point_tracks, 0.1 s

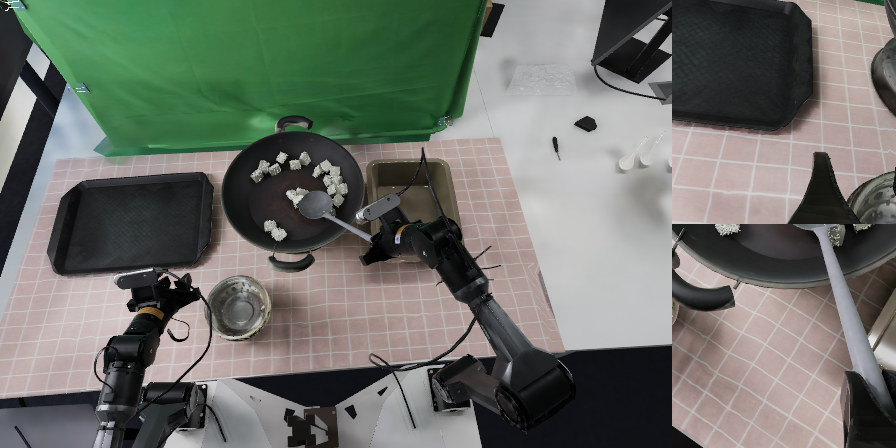R 84 39 852, -34 7 94, 81 -48 34, 15. L -345 121 882, -1 -41 91, 98 -18 -7, 40. Camera 1026, -1 -46 -89
0: (405.2, 240.5, 0.739)
1: (369.7, 246.8, 0.846)
2: (382.6, 238.5, 0.858)
10: (154.5, 314.5, 0.773)
11: (189.5, 277.9, 0.880)
12: (162.9, 282.6, 0.884)

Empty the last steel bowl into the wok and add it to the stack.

0: (381.7, 259.6, 0.723)
1: (351.3, 261.7, 0.832)
2: (359.2, 256.9, 0.839)
10: (154.8, 313.2, 0.775)
11: (189.9, 276.7, 0.882)
12: (163.2, 281.4, 0.886)
